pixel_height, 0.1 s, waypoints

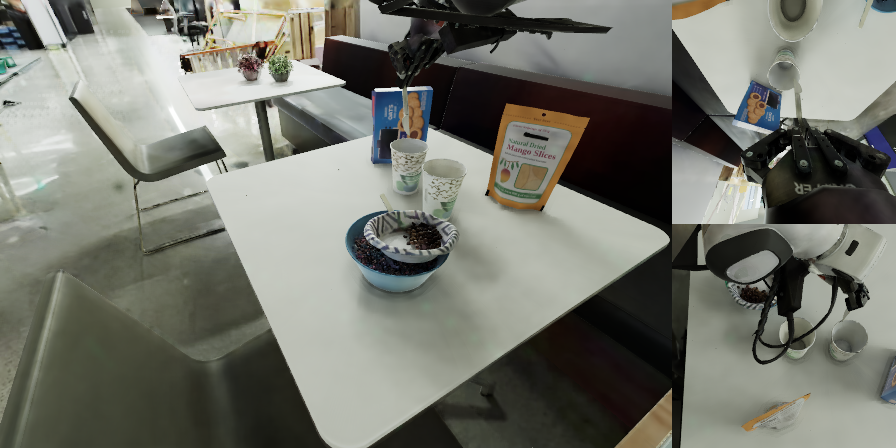R 129 161 687, -23 85 47, -87 4 -50, 10. Camera 422, -2 60 80, 100 4 0

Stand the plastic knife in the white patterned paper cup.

R414081255506504507490
